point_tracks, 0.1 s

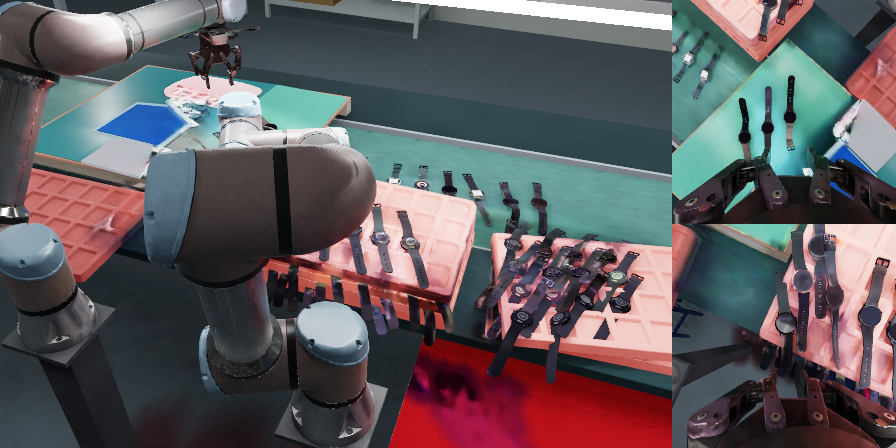R -174 36 1219, -1 80 60, 100 -4 7, 40. L -326 -393 1634, 0 79 61, -93 23 -30, 60. Camera 940, 0 -79 -61
0: (248.0, 193.3, 1.147)
1: (238.2, 241.8, 1.217)
2: (267.4, 240.6, 1.221)
10: (214.0, 41.3, 1.561)
11: (205.3, 85.7, 1.622)
12: (233.4, 81.2, 1.646)

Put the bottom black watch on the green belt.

0: (247.4, 196.0, 1.150)
1: (237.8, 244.1, 1.220)
2: (266.8, 242.8, 1.224)
10: (214.0, 41.2, 1.561)
11: (205.3, 85.7, 1.622)
12: (233.4, 81.2, 1.646)
